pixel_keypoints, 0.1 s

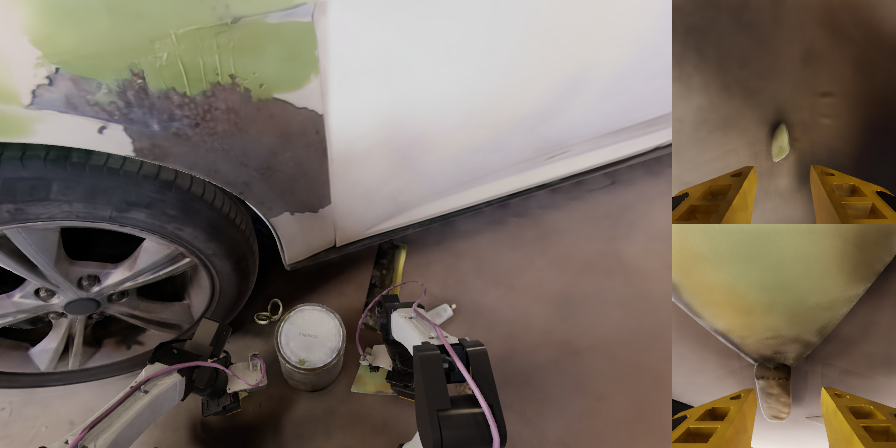R 181 374 801, 31 78 55, 41 -63 66, 39. L -227 379 762, 21 59 78, 29 73 -62, 33. Camera 872, 3 -65 -76

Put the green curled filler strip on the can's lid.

R569677477569740482575701492 L372733500401768503398736497
